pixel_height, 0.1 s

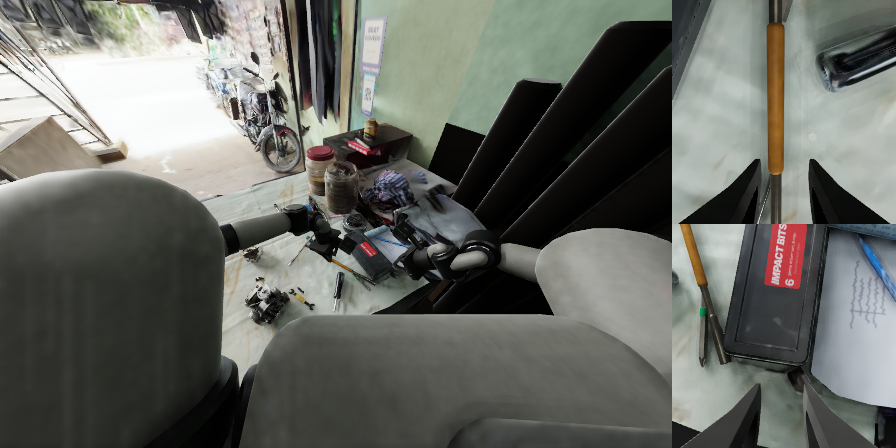R 196 492 317, -36 83 43, 77 0 64, 25. L -14 557 381, 21 97 -12, -53 1 -85, 28. Base. Camera 601, 0 72 70, 100 -1 0

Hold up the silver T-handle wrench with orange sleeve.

R399262110500500500501 L332257042501501500501 B500500500
